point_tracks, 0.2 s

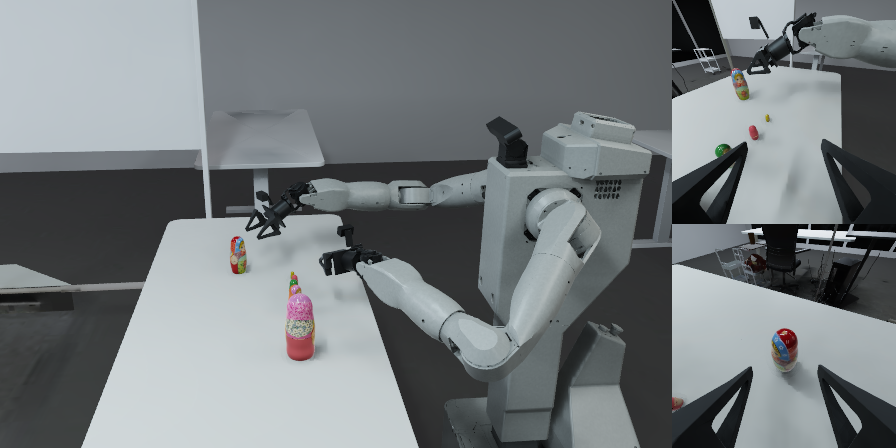R -272 27 2210, -73 62 -30, -57 -28 77, 78. L -6 103 2004, -50 -4 87, 86 -17 49, 88. Base. Camera 911, 0 -94 -34
0: (281.3, 210.1, 2.246)
1: (261.4, 236.5, 2.172)
2: (247.5, 227.9, 2.248)
10: (354.9, 261.6, 1.900)
11: (349.3, 254.5, 2.030)
12: (318.5, 261.5, 1.978)
base: (0.000, 0.000, 0.000)

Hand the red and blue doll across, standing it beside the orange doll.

0: (276.9, 212.0, 2.247)
1: (256.4, 238.5, 2.173)
2: (242.9, 229.4, 2.251)
10: (354.9, 261.6, 1.900)
11: (349.4, 254.4, 2.031)
12: (318.4, 261.6, 1.978)
base: (0.000, 0.000, -0.002)
